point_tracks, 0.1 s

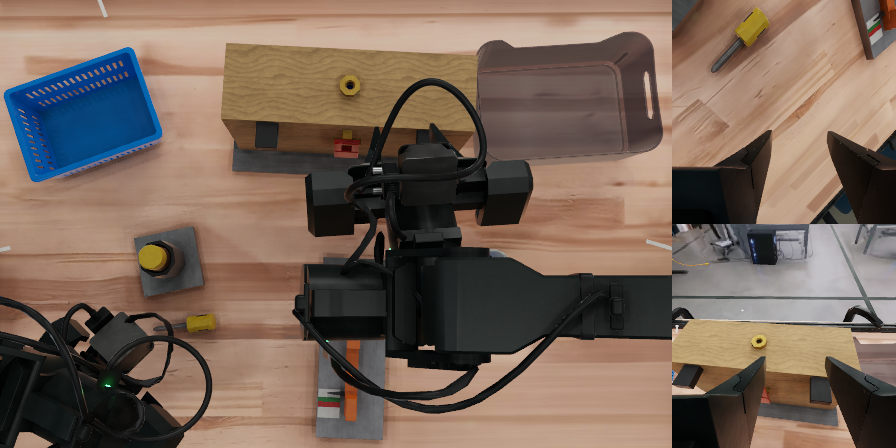R 63 -77 663, -7 -80 60, 100 -6 4, 45. L -198 187 759, 37 30 88, 73 49 -47, 43. Camera 858, 0 -11 -99
0: (424.9, 247.0, 0.591)
1: (369.6, 140.8, 0.661)
2: (441.1, 136.5, 0.664)
10: (64.9, 392.6, 0.653)
11: (163.8, 422.8, 0.744)
12: (127.3, 385.8, 0.774)

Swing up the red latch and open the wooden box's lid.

0: (375.5, 254.2, 0.620)
1: (335.8, 152.9, 0.695)
2: (403.0, 152.1, 0.695)
10: (65.2, 392.7, 0.653)
11: (164.3, 422.9, 0.744)
12: (127.3, 385.5, 0.774)
